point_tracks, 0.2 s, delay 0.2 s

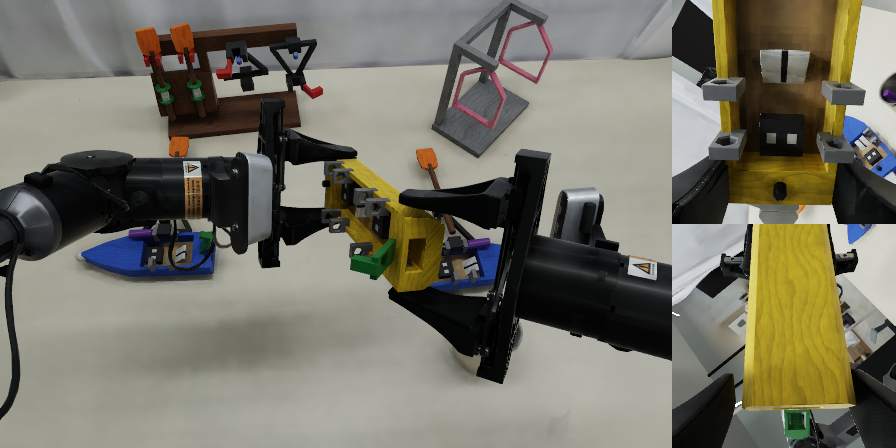R 58 18 401, -89 -21 40, -7 93 35, 70. L 2 -40 549, 95 -5 31, -6 93 36, 58. Camera 713, 2 -52 -85
0: (592.3, 291.3, 0.352)
1: (422.9, 189.5, 0.385)
2: (408.6, 302.3, 0.417)
10: (216.7, 188.4, 0.513)
11: (335.9, 220.8, 0.563)
12: (341.0, 146.5, 0.535)

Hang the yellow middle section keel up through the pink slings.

0: (592.0, 294.9, 0.353)
1: (420.6, 209.2, 0.389)
2: (410.3, 291.5, 0.413)
10: (216.3, 187.8, 0.512)
11: (336.0, 214.5, 0.561)
12: (340.3, 151.9, 0.537)
